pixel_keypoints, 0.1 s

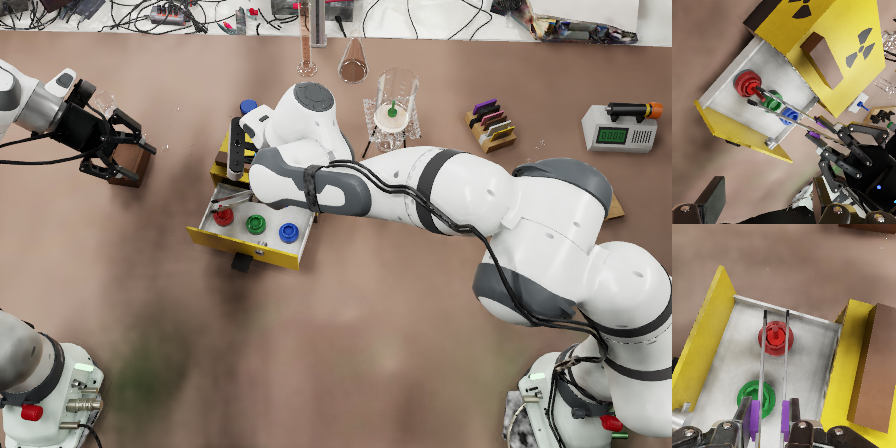R -174 -70 1157, -38 39 83, -2 -91 42, 29. L -382 -120 1065, 74 42 53, 62 -73 -28, 65. Camera 1184, 2 -44 -90

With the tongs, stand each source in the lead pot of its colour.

R448385456432444461431418459 L250364500319388501299432499
